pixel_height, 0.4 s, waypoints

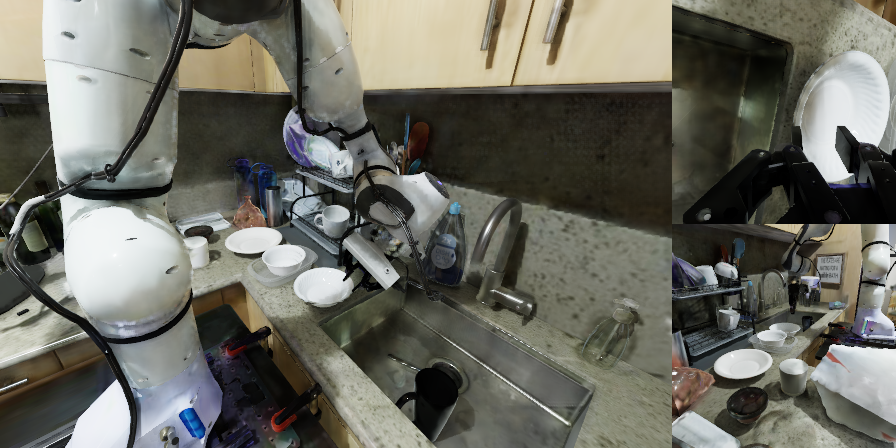R 52 436 587, -43 87 25, -68 -49 54, 30. Camera 702, 1 41 91, 100 -2 0

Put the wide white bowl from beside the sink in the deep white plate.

R352293216515501509499
